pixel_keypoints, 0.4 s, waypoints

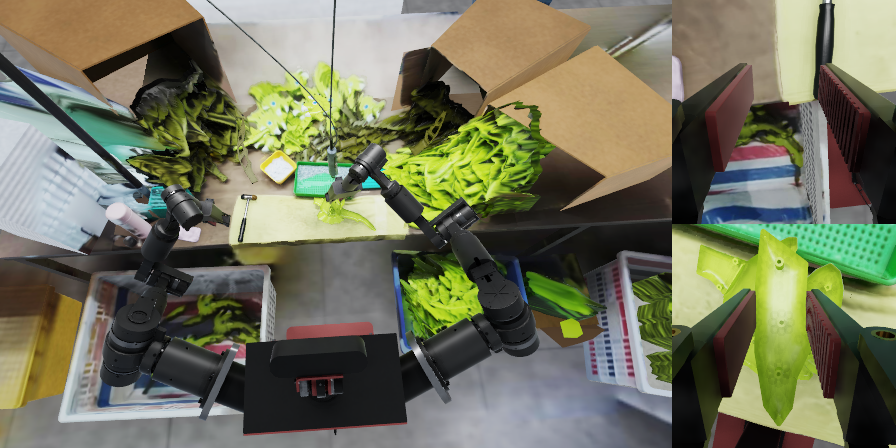R -3 -94 1321, -18 13 97, 96 -20 21, 30. L -412 -4 1238, 1 20 98, 100 7 -3, 40. Camera 1279, 0 -37 -93

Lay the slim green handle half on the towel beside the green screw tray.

R457470483452479487456476482 L373487500395499500376498500
